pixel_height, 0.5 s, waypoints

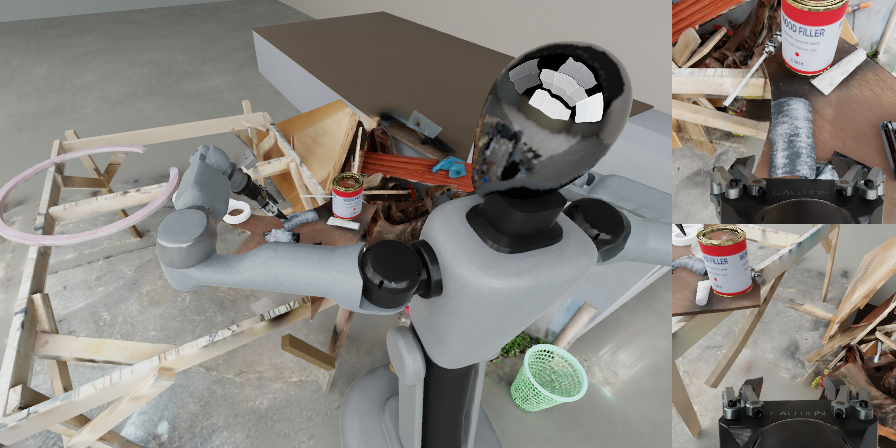R 416 688 795, -62 66 42, 56 -1 83, 70. L -179 715 787, 51 82 27, 46 0 -89, 86. Camera 785, 0 70 71, 100 0 0

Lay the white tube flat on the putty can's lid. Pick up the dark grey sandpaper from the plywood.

R416211080498487497485 L281211068499500500499
